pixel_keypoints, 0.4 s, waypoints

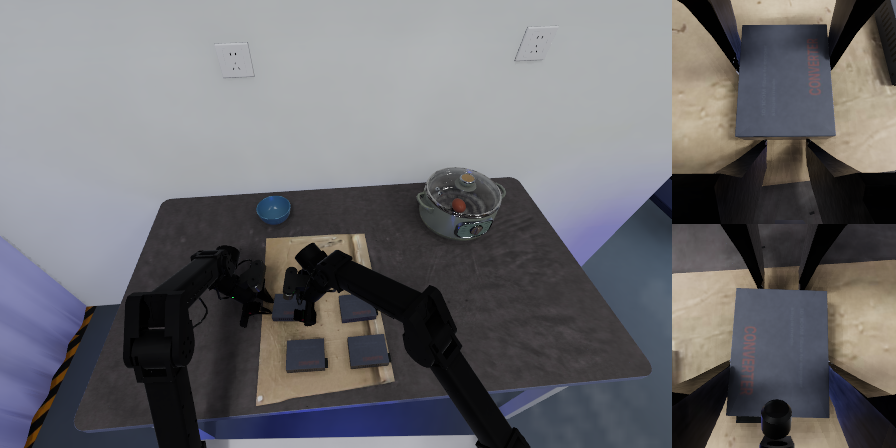R -108 230 891, -50 58 64, 0 -74 68, 74. L -188 232 893, 57 55 61, -1 74 -67, 31. Camera 837, -1 -67 -74

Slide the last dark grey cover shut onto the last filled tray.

R481594497460638509461609482 L400596500432634502434613496
